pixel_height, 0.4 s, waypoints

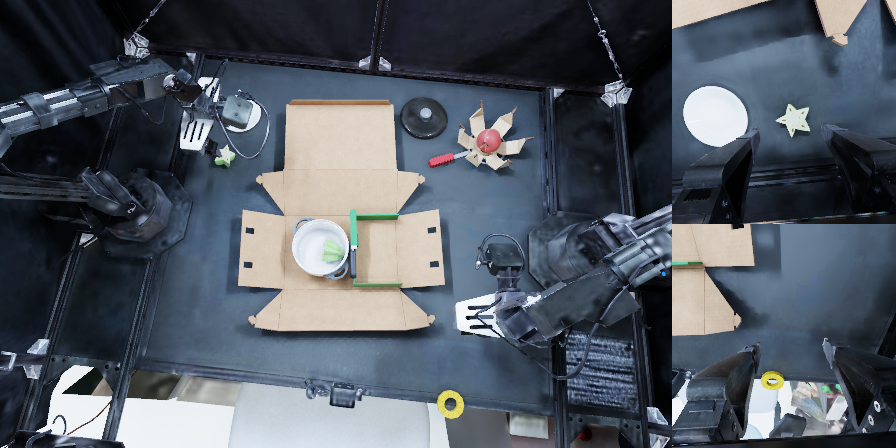R 269 773 58, 1 100 8, 100 -1 2, 61. L -233 803 429, 21 98 0, -18 4 -98, 63. Camera 897, 1 96 29, 100 -1 0

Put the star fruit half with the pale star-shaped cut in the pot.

R477352125499504499501 L219143086497499502501
